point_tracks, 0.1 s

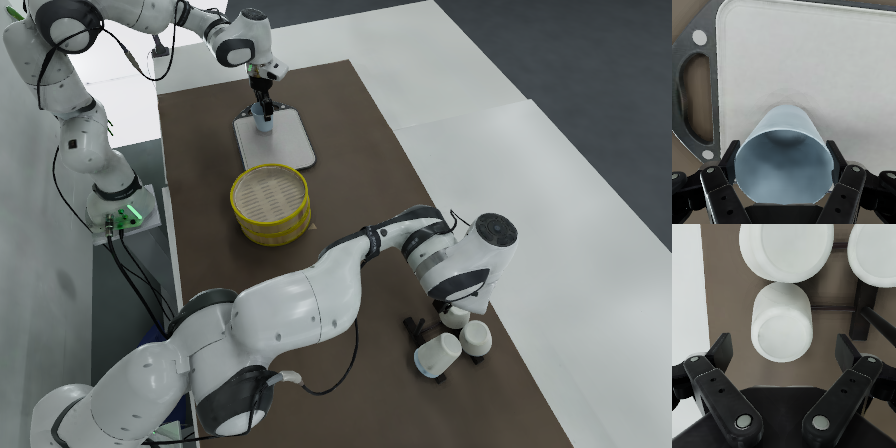R 295 186 934, 10 52 85, -91 40 -14, 88. L -249 -386 1362, -7 56 82, 40 77 -49, 76. Camera 1003, 0 -56 -83
0: (469.6, 282.5, 0.832)
1: (479.3, 292.6, 0.942)
2: (440.2, 312.0, 0.927)
10: (261.1, 83.1, 1.263)
11: (268.5, 121.6, 1.338)
12: (260.0, 104.2, 1.385)

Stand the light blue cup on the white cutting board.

0: (467.7, 287.9, 0.859)
1: (477.4, 296.9, 0.968)
2: (439.2, 315.8, 0.953)
10: (261.1, 84.6, 1.268)
11: (266.8, 119.2, 1.353)
12: (261.8, 109.2, 1.380)
